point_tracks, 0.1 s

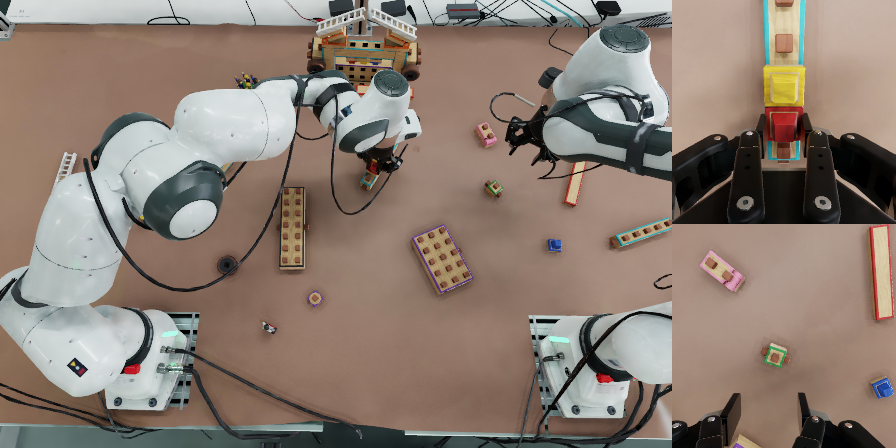R 437 -159 939, 1 33 94, 86 48 -18, 51. L 105 -154 1102, 0 33 94, 85 49 -17, 31. Camera 1044, -1 -33 -95
0: (548.5, 127.0, 0.825)
1: (509.4, 148.9, 0.945)
2: (538.2, 162.6, 0.932)
10: (378.8, 145.0, 0.988)
11: (382.4, 172.1, 1.097)
12: (366.3, 163.3, 1.106)

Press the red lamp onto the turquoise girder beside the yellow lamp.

0: (548.5, 127.0, 0.825)
1: (509.3, 148.9, 0.945)
2: (538.1, 162.6, 0.932)
10: (379.5, 144.7, 0.989)
11: (378.3, 169.1, 1.100)
12: (371.9, 165.6, 1.104)
